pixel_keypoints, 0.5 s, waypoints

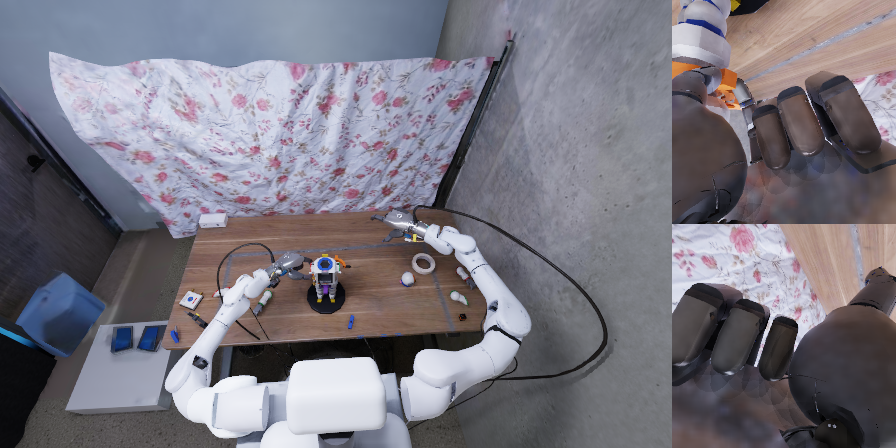R 192 20 1239, -33 26 91, 43 90 -10, 90, tips -57 -105 237, -61 -211 242, -20 -140 138, -1 -142 133, 16 -149 128. L -103 213 1261, 49 59 64, 11 -77 62, 11, tips -79 152 210, -80 176 216, -43 152 124, -25 150 119, -8 162 111. Camera 1284, 1 -65 -76

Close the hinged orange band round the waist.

R559496500538488500552526500t500500500i500501500 L463554498479572495479577501t500499500i500500500m500500500
